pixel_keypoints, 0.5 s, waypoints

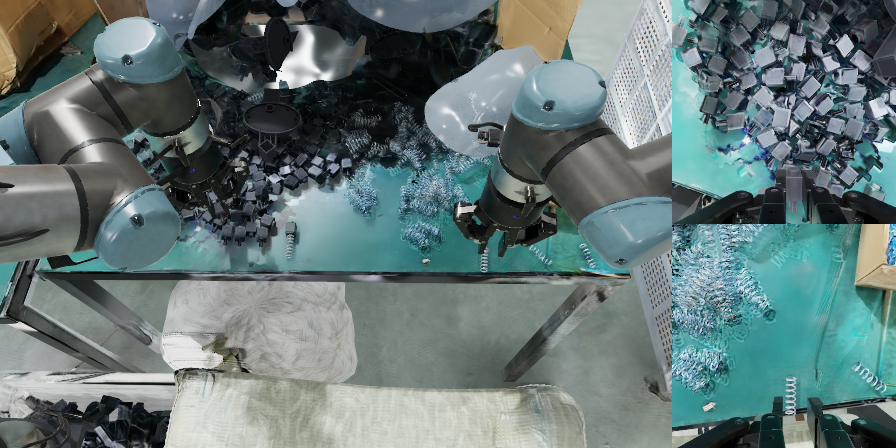R 228 31 725, 7 49 87, 98 13 -15, 24. L -182 -26 768, 7 49 87, 95 -30 9, 16. Camera 716, -7 -49 -87

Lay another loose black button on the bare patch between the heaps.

R674467499638529500672535499 L465432504482497500468498507
